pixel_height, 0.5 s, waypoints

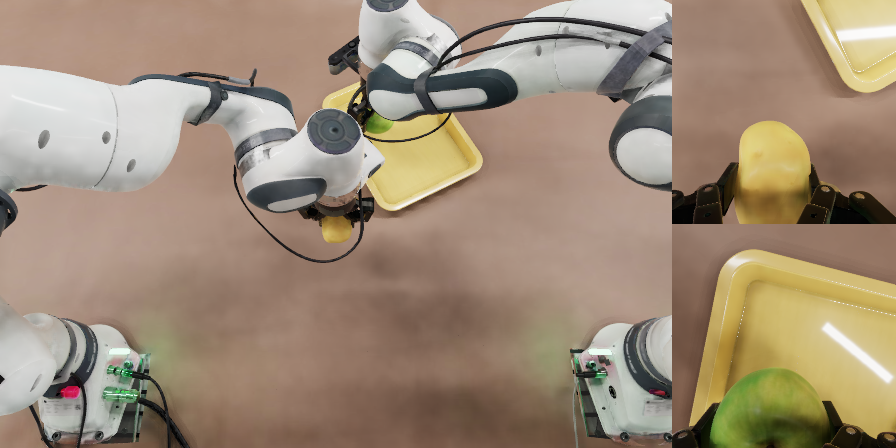R 70 947 607, 1 100 0, 74 -1 67, 78. L -16 909 346, 1 100 0, 100 -1 -5, 54. Camera 1029, -2 94 35, 100 2 0

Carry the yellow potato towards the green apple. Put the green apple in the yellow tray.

R376118083500500500460 L352239092499502501460
